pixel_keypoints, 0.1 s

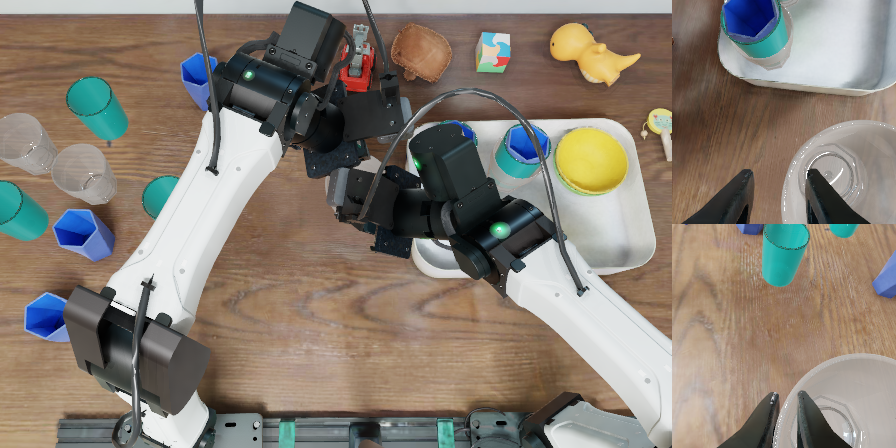R 12 -18 724, -75 -5 66, 17 -98 13, 11. L 30 -99 721, 49 10 87, 16 97 -21, 26. Camera 906, 1 -32 -95

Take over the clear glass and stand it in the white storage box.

R591479485507482484510459481 L468347487521407490516362489
